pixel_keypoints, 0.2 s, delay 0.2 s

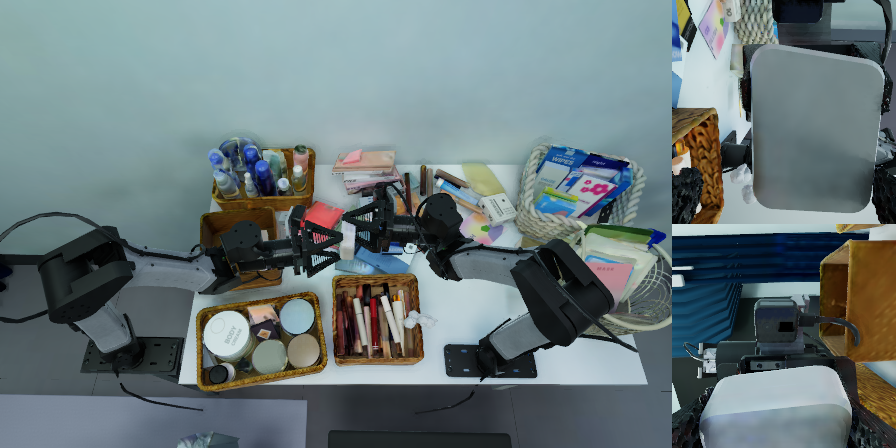R 26 3 849, -100 -7 5, 1 50 86, 65. L -1 49 837, 99 -10 14, 7 -49 -87, 93. Camera 950, 2 -46 -89

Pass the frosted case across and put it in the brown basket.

R570506493513487493512513489 L454538496514510494511544490
